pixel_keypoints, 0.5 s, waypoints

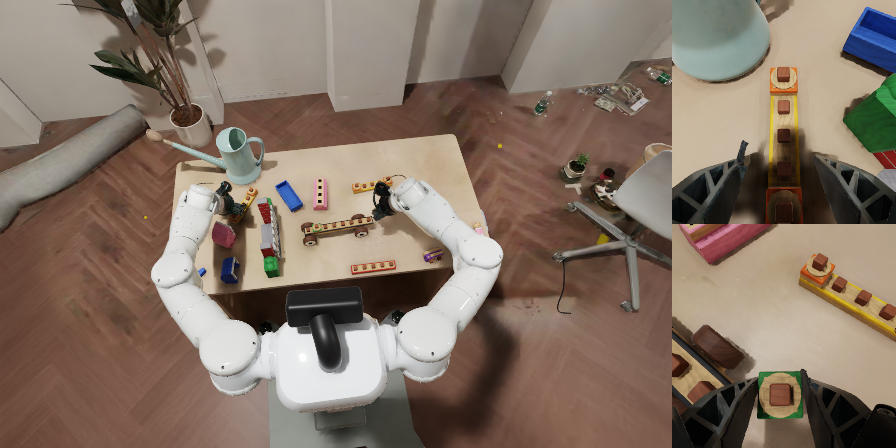R 158 -52 1422, -35 14 93, 66 -67 35, 31. L -376 -67 1446, 24 0 97, 90 37 -22, 51. Camera 1304, -2 -46 -89

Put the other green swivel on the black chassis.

R536460467518485463519478458 L384471500410479499392467501
